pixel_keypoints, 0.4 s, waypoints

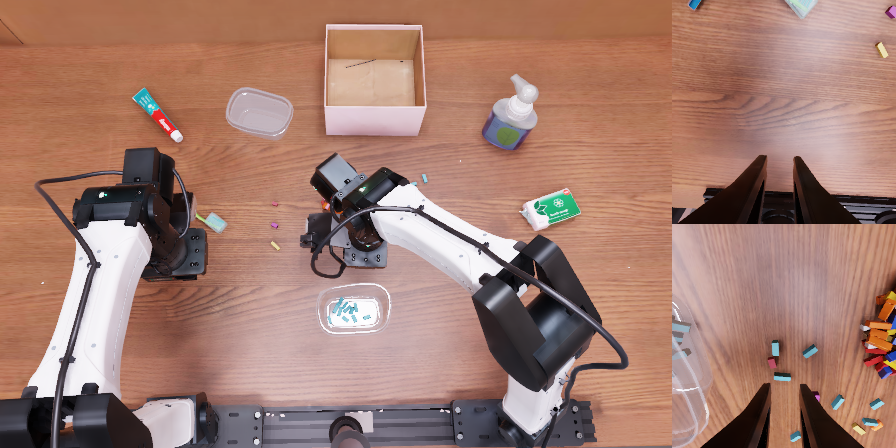R 45 41 886, -2 29 96, 4 -96 29, 18. L -230 69 793, 1 34 94, 100 -6 1, 19. Camera 909, 0 -34 -94

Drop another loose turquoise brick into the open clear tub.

R525511514519554513520527511 L325532499364566499336568499
